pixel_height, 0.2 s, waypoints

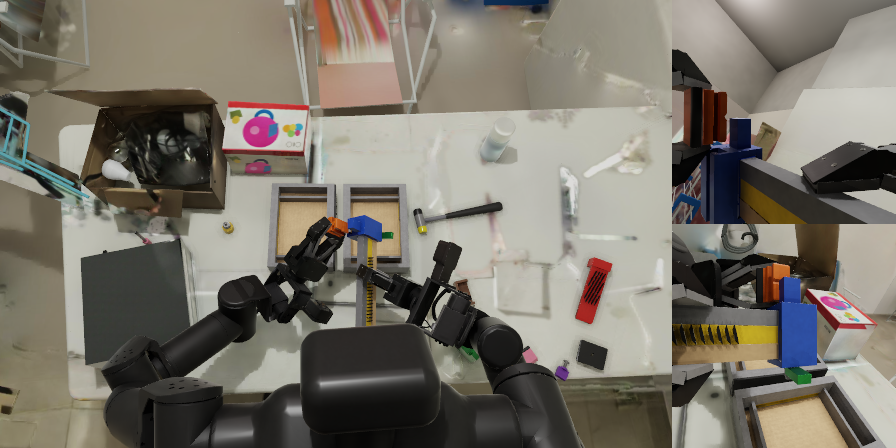R 56 1089 270, -67 52 52, 60 80 -2, 50. L -24 1072 366, 59 -42 69, 60 80 -2, 44. Camera 1308, -1 94 33, 100 1 0

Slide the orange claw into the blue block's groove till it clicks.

R370275219500499500459 L332228234500499501456
